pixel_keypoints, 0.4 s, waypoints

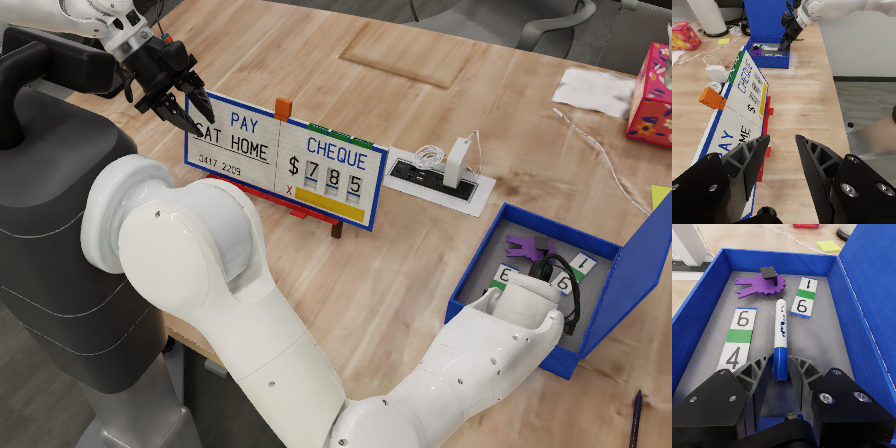R 323 153 1154, 29 10 95, 88 35 -31, 17. L -230 -170 1167, 58 72 37, -44 66 -60, 33. Camera 1009, 0 -67 -74

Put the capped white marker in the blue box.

R688638500676626502705643498 L319267500357367499376337502
